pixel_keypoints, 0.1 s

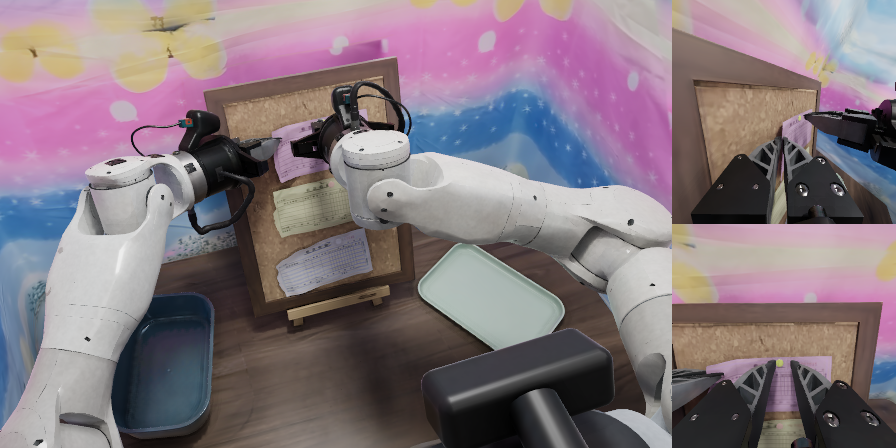R -12 -151 867, -25 -43 87, 96 -21 18, 22. L -96 -122 862, 67 -38 64, 74 20 -65, 0. Camera 926, 0 -64 -77

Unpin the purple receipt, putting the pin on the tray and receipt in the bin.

R512391499480358500503350499 L376419500443383502436382498
